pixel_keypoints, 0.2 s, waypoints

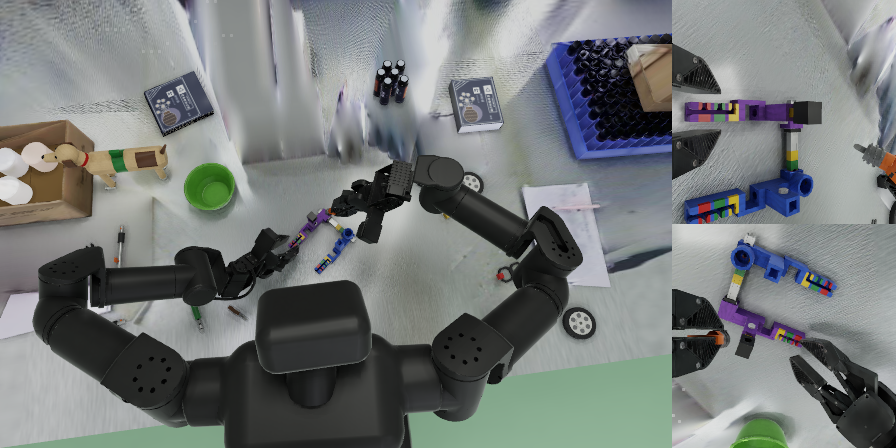R -2 -39 1118, -53 21 82, -81 -42 -41, 8. L -131 58 1211, 47 -30 83, 75 64 -19, 35. Camera 1224, -1 -30 -96

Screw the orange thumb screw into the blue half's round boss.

R524461501504481503498479505 L429553500461538501449522499
